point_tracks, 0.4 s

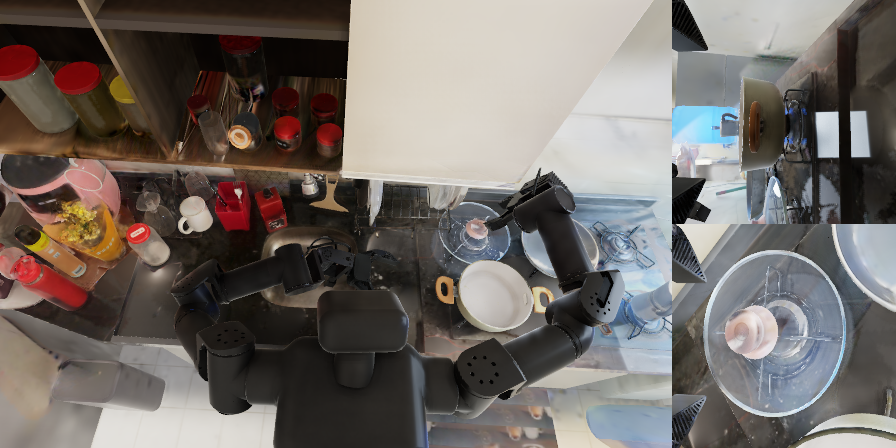R 495 -23 1229, -31 25 92, -66 64 -39, 93. L 190 169 1122, 93 28 25, 12 -86 50, 103. Camera 1271, 2 -49 -87
0: (519.8, 206.0, 1.119)
1: (500.4, 205.8, 1.251)
2: (482.5, 228.4, 1.207)
10: (363.9, 271.8, 1.092)
11: (402.2, 262.9, 1.153)
12: (400.6, 302.4, 1.092)

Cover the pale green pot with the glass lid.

0: (517.8, 203.9, 1.120)
1: (499.1, 203.8, 1.252)
2: (480.9, 226.1, 1.209)
10: (363.9, 271.8, 1.092)
11: (402.3, 262.9, 1.153)
12: (400.6, 302.4, 1.092)
